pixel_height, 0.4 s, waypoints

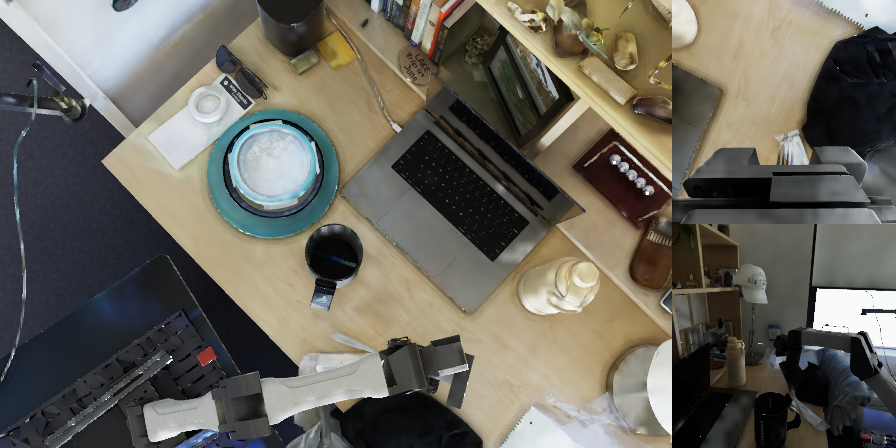R 108 1372 -24, 20 98 -4, -28 2 -96, 19. Camera 1454, 0 99 16, 100 0 0

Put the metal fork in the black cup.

R385360096497502503481
